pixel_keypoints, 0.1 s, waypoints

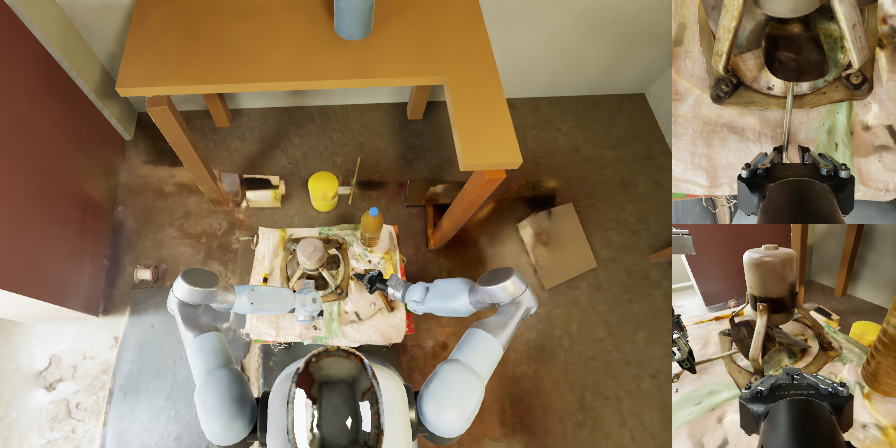R 70 196 1456, -71 -16 69, 51 -79 34, 0. L -90 359 1457, 1 39 92, 100 3 -2, 24. Camera 1503, -1 -39 -92

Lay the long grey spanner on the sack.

R542589500517579500519573500 L474645489479653490474653490
